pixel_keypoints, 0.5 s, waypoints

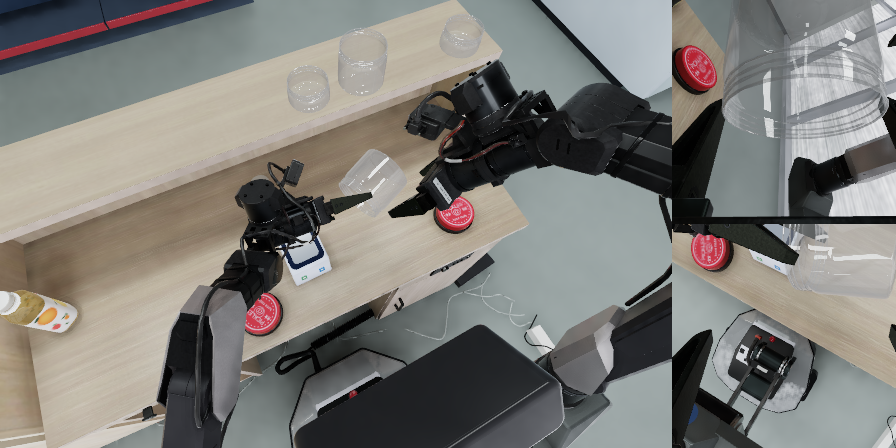R 117 -53 560, -56 21 80, 56 -62 55, 105. L 36 -47 670, 92 -35 19, 19 -2 -98, 93. Camera 846, 0 -41 -91

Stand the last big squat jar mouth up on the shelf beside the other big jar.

R588507530516540582558444498 L446502460513466533502491462
